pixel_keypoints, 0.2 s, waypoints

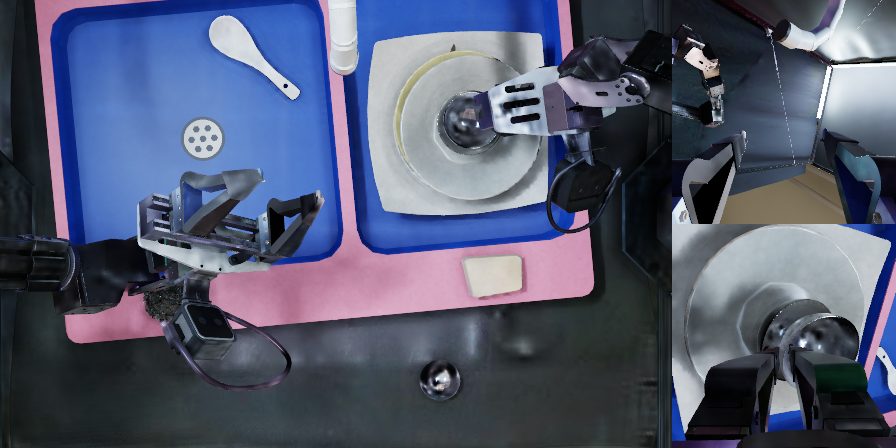R 174 -120 758, -38 5 92, -91 18 -38, 5. L -44 -27 571, 74 -31 -60, -67 -20 -72, 62. Camera 859, 1 1 -100

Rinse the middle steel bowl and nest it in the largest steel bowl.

R727303508669339510641345503 L359517504412399528478497493
